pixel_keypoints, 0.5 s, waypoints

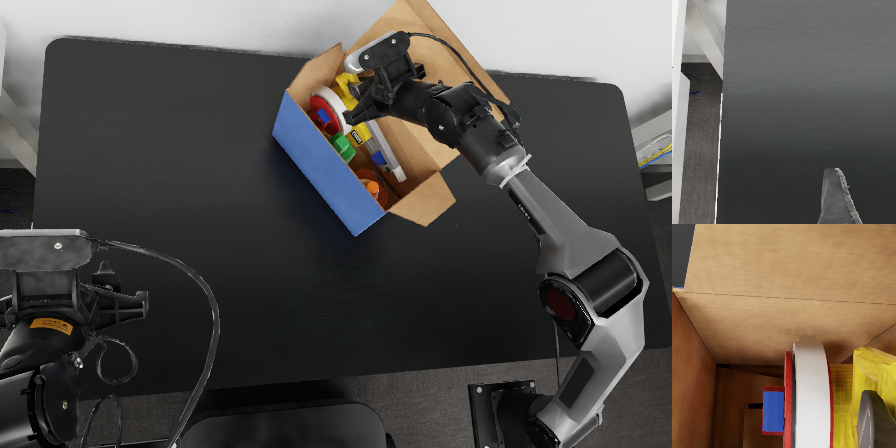R 35 -216 784, -53 -35 77, 77 -59 27, 13. L -272 54 534, -24 -35 90, 97 0 26, 41. Camera 850, 25 -24 -94

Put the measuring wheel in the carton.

R561327520510313523520303518 L217667500276574499218576501
